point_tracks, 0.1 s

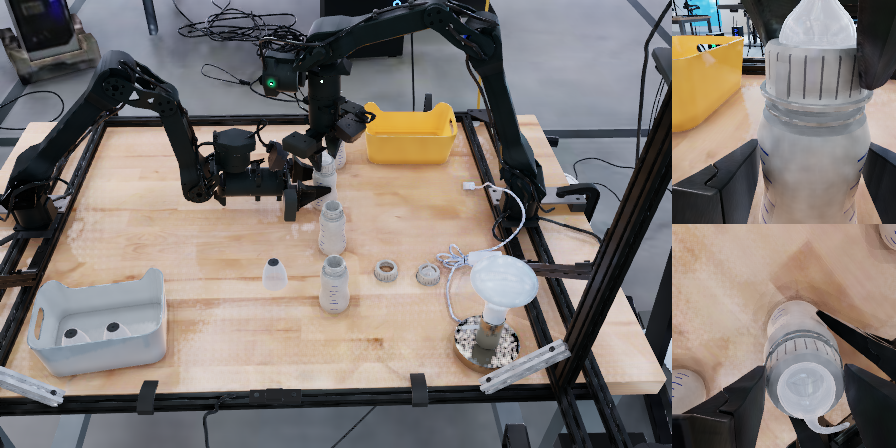R -22 -122 1169, 0 74 67, -59 54 -60, 38. L -24 -83 1205, 98 -2 19, 16 67 -73, 46. Camera 813, 1 -74 -68
0: (323.8, 105.2, 1.089)
1: (333.8, 152.9, 1.187)
2: (315.3, 167.4, 1.152)
10: (262.7, 182.3, 1.182)
11: (326.4, 192.4, 1.181)
12: (321.6, 171.6, 1.229)

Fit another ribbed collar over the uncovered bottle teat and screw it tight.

0: (324.3, 106.6, 1.092)
1: (329.4, 160.2, 1.175)
2: (320.1, 163.0, 1.168)
10: (262.7, 182.4, 1.183)
11: (324.7, 185.1, 1.197)
12: (323.2, 178.5, 1.213)
